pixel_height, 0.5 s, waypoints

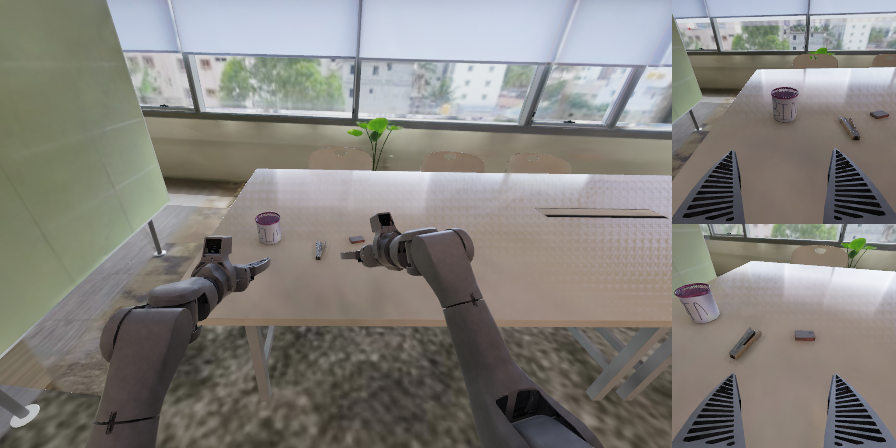R 92 497 679, -23 59 77, 96 0 29, 118. L -240 469 592, -1 42 91, 100 0 1, 119. Base. Camera 583, 1 50 86, 100 -2 0

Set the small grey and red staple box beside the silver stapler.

R362253086 L245261113500500500500 B525500500
